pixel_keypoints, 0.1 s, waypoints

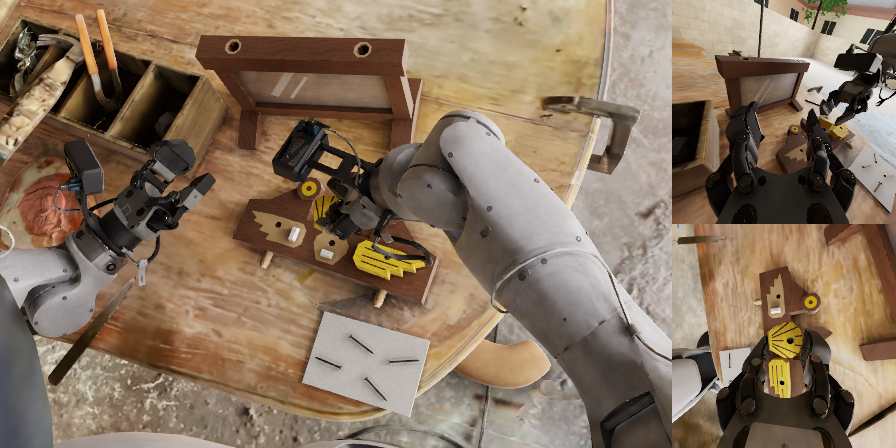R -5 -18 833, -50 15 86, 47 -78 41, 45. L -182 -77 829, 74 -67 -1, 53 60 -60, 61. Camera 851, -23 -33 -92

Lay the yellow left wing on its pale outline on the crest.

R523496512487525533493505508 L267520499348445512320402517
